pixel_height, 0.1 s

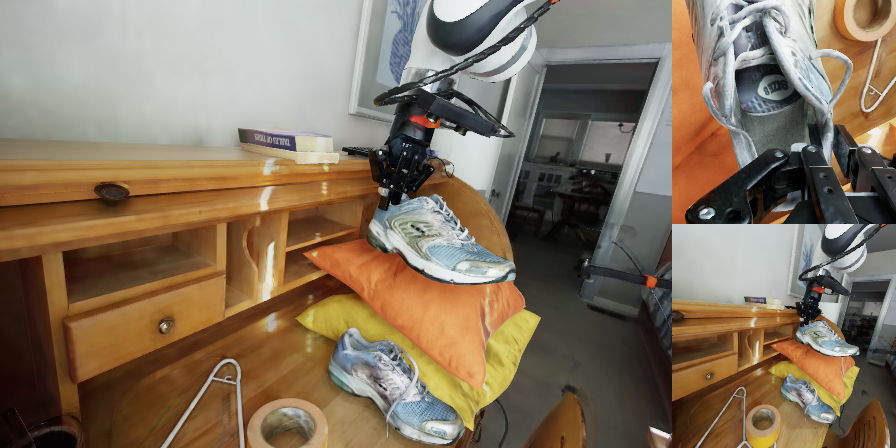R 106 111 563, -16 99 -7, -88 -17 -43, 13. Camera 472, 3 27 96, 99 -11 0

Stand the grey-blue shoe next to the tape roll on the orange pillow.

R396201362497496498487
